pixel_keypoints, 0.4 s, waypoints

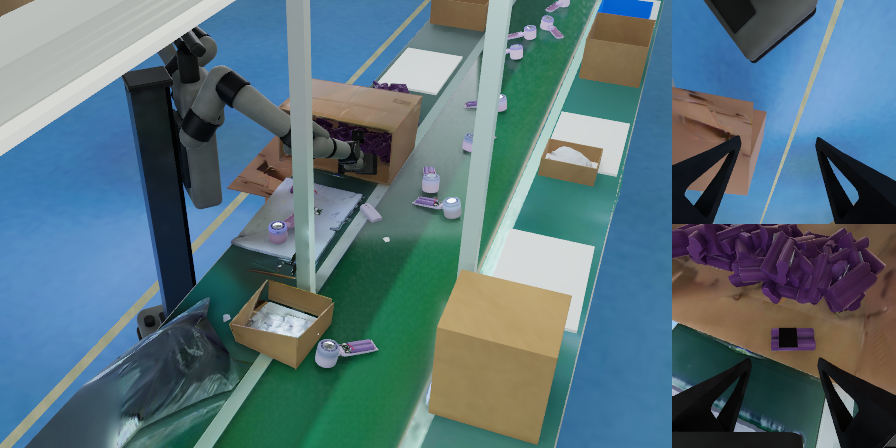R 75 -191 2674, 4 13 99, 100 2 -4, 83. L -527 -313 2907, 0 81 59, -98 -12 15, 89. Base. Camera 1449, 0 -81 -58

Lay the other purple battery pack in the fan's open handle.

R522406501507417501540418501 L356332500345372500373377500 B500500500
